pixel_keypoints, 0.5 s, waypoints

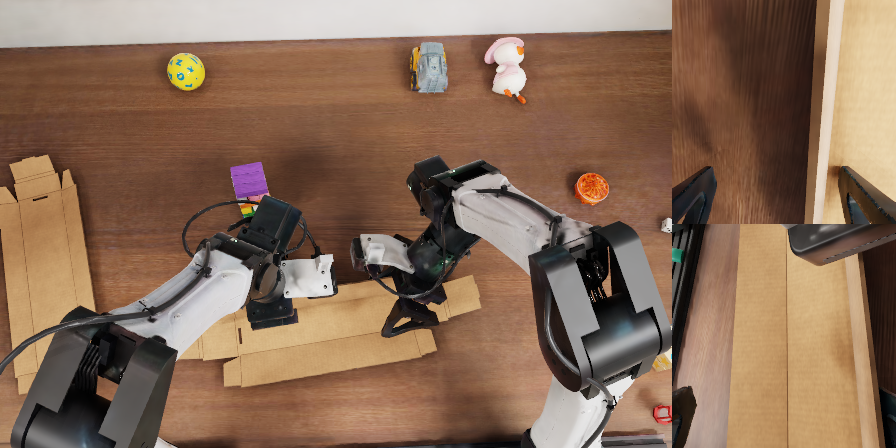R 68 117 844, -56 67 49, -15 -66 74, 99. L -90 105 899, 10 24 97, 16 95 -25, 71. Camera 896, 0 -37 -93

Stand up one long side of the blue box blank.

R598540500555670498538573502 L422611516438668510433606510
